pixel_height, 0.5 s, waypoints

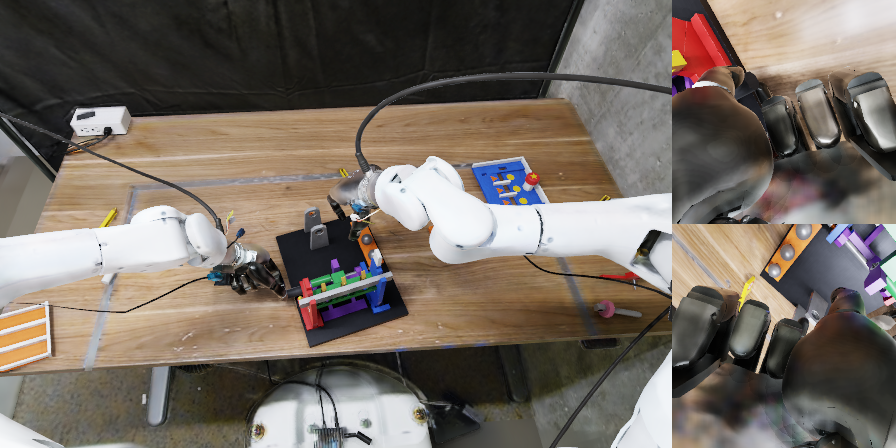R 25 693 456, 4 100 -6, 33 -7 -94, 39, tips -20 -141 240, -19 -189 241, 3 -143 142, 23 -147 143, 40 -148 124. L -109 839 377, 52 67 -52, -30 72 63, 15, tips -40 154 229, -41 179 230, -19 151 138, 1 153 133, 18 163 120. Camera 875, 0 83 55, 100 0 0

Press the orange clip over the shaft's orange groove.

R370201178506502487503m500500500 L284293038502500500485t500499500i500500500m500500500
